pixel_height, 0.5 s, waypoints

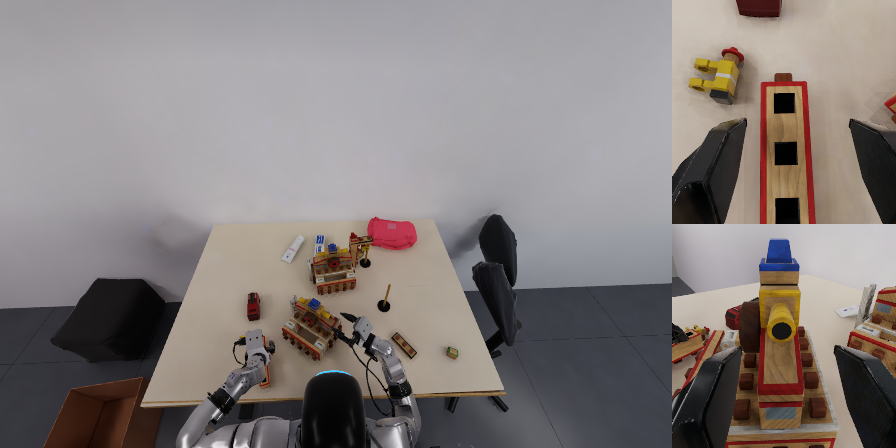R 13 845 374, -84 1 55, 55 -1 84, 51. L -249 941 334, -16 70 70, 97 -2 25, 58. Camera 1004, 0 72 70, 100 -1 0

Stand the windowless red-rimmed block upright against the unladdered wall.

R338322159500500500501 L261345052497496502499
